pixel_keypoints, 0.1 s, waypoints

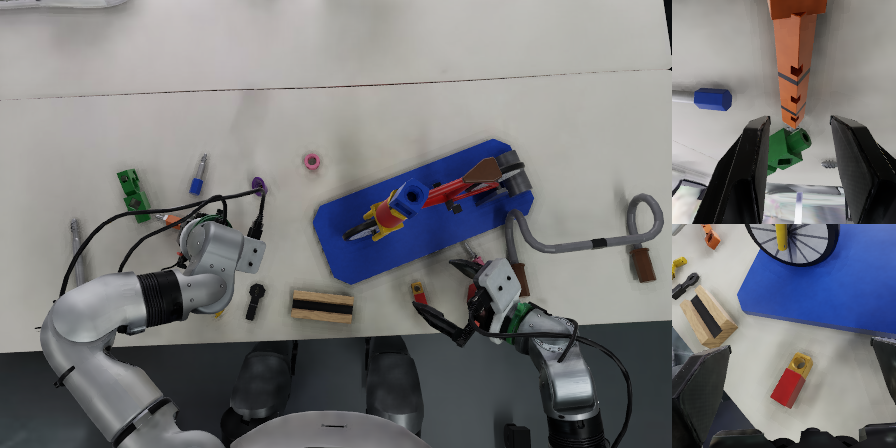R 145 86 791, -72 -36 59, 66 -63 42, 81. L -211 11 828, -42 -11 90, -33 94 -4, 31. Camera 862, -1 -15 -99

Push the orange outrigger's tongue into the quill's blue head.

L373526507351530506362487506
